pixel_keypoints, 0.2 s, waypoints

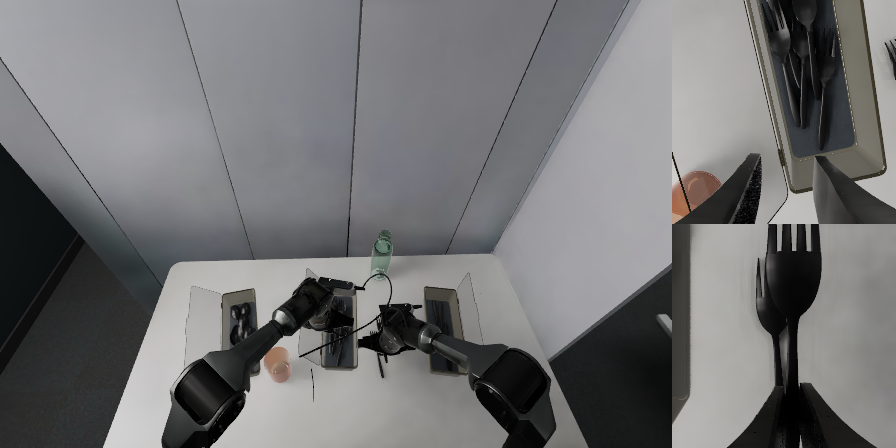R 137 347 911, -3 53 85, 100 -2 5, 7. L -35 268 862, 5 53 85, 99 11 -12, 26. Camera 976, 1 -68 -73

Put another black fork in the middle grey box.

R521660495511677494517676495 L433676403458691415437684423
